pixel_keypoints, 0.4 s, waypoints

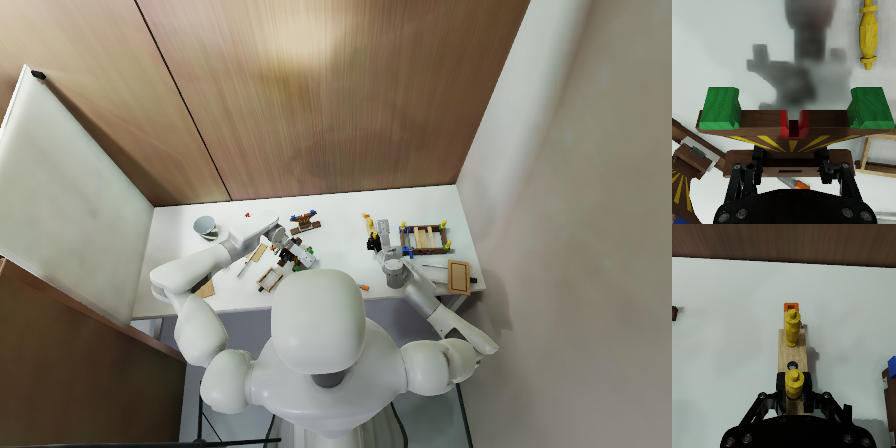R 152 51 1388, -16 -45 88, 98 -17 9, 15. L -164 113 1357, 18 38 91, -58 79 -22, 48. Camera 1298, -3 -52 -85

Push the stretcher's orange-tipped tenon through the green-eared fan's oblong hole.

R535545482514530475519525477 L422529498442551488444542482
